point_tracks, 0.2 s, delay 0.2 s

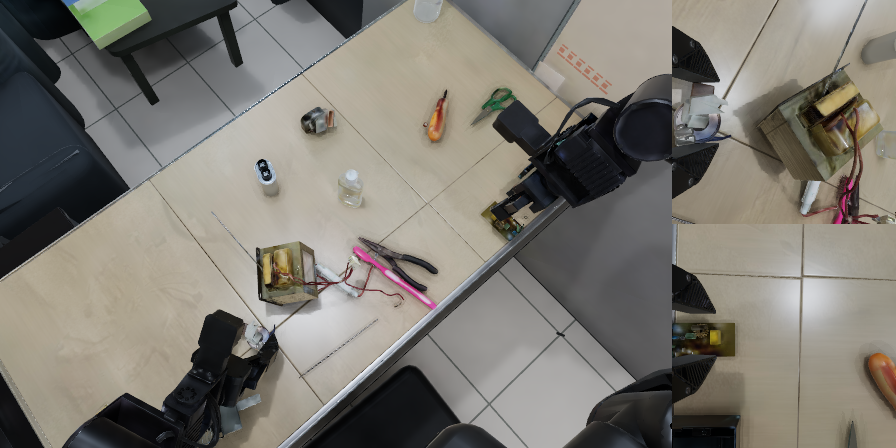R 312 -37 888, -10 21 97, 76 -62 21, 39. L -143 194 847, 22 -24 94, 92 37 -13, 56. Camera 904, 0 -33 -95
0: (539.1, 185.5, 0.771)
1: (494.7, 213.8, 0.882)
2: (516.5, 194.4, 0.894)
10: (224.4, 370.2, 0.734)
11: (274.4, 343.0, 0.842)
12: (235.2, 325.8, 0.852)

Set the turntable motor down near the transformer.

0: (539.0, 185.7, 0.771)
1: (494.5, 214.0, 0.882)
2: (516.5, 194.5, 0.894)
10: (225.3, 369.9, 0.743)
11: (264.3, 338.5, 0.854)
12: (246.5, 330.5, 0.858)
